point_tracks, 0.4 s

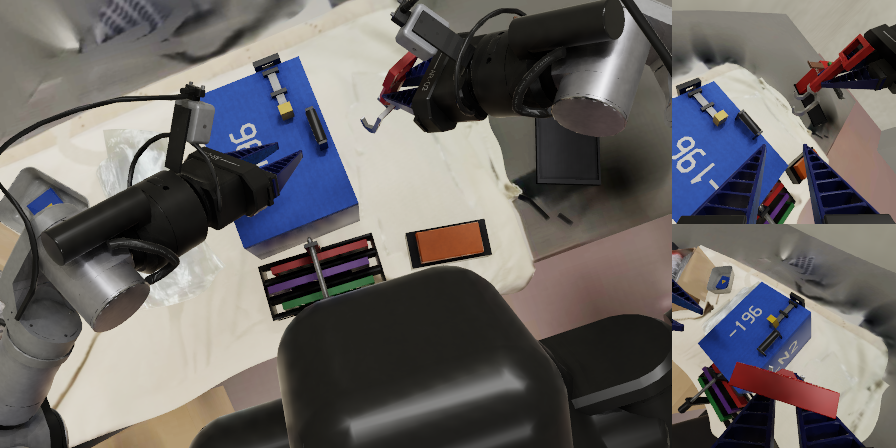R 69 -165 849, -68 -8 73, 41 -86 29, 19. L -63 -88 838, 65 -49 58, 75 30 -58, 39. Camera 1110, 0 -17 -99
0: (472.2, 82.7, 0.762)
1: (385.6, 102.5, 0.844)
2: (398.2, 76.6, 0.855)
10: (209.3, 197.6, 0.768)
11: (301.9, 157.2, 0.820)
12: (267.1, 145.3, 0.855)

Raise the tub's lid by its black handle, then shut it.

0: (481.4, 70.4, 0.765)
1: (405.3, 76.3, 0.858)
2: (413.6, 63.9, 0.863)
10: (230.3, 190.9, 0.771)
11: (313.6, 148.8, 0.836)
12: (275.0, 142.9, 0.868)
